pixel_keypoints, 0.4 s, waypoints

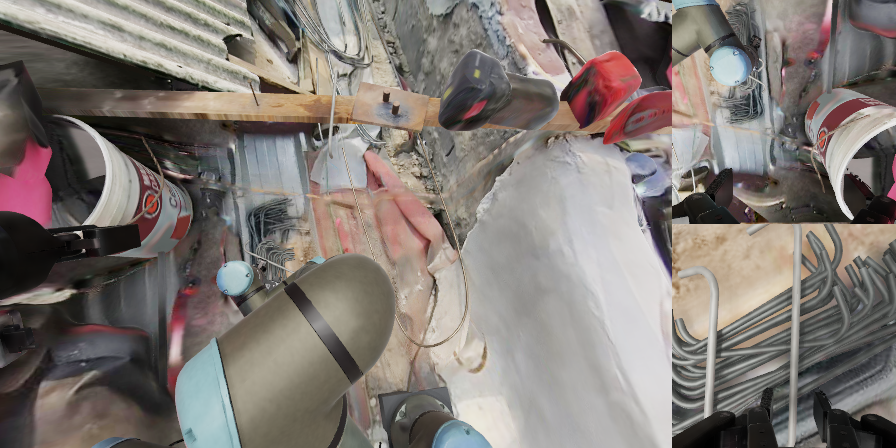R -246 185 927, -9 23 97, -34 91 -24, 36. L -308 16 375, -13 -8 99, -99 9 -13, 88. Camera 887, 6 -39 -92

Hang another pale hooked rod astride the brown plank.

R416584501424582496422590506
